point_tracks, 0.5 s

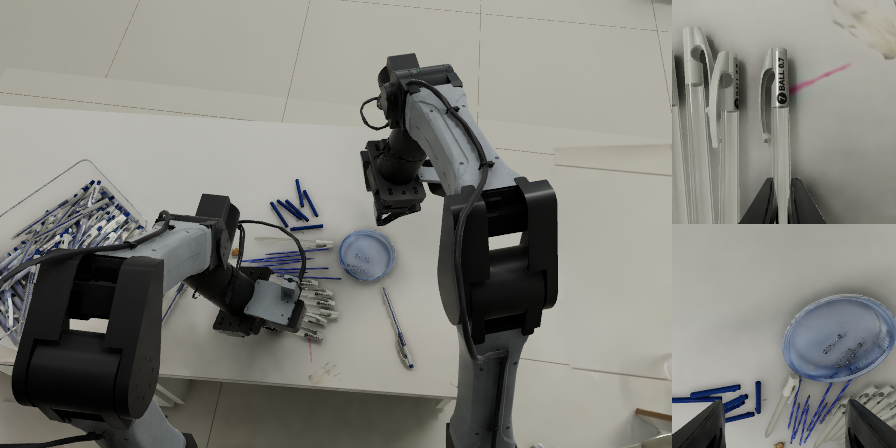R 65 -34 855, -22 50 84, 20 86 -47, 60. L -91 153 850, 50 54 67, -29 84 -46, 8. Camera 839, 0 -46 -89
0: (403.5, 154.8, 0.754)
1: (372.5, 180.7, 0.873)
2: (384.9, 224.6, 0.836)
10: (226.5, 287.1, 0.770)
11: (273.3, 332.5, 0.844)
12: (279.7, 315.3, 0.857)

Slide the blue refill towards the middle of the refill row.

0: (450.6, 150.9, 0.732)
1: (412.3, 178.2, 0.851)
2: (426.7, 223.2, 0.813)
10: (226.2, 285.3, 0.765)
11: (272.3, 333.4, 0.838)
12: (280.3, 312.3, 0.853)
